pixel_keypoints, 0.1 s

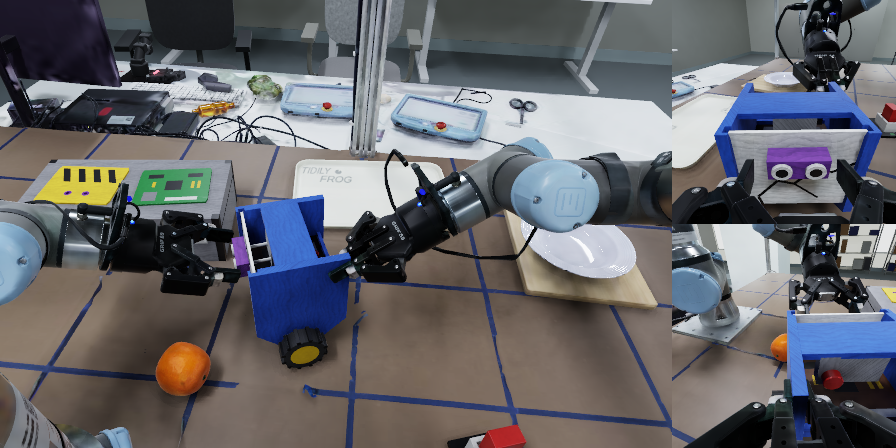R 2 67 632, -87 49 9, -28 -63 72, 13. L -153 47 656, 87 14 48, 29 65 -71, 80. Camera 642, 4 -76 -65

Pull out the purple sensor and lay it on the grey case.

R574508500504576507499562492 L318535502408584502399515501
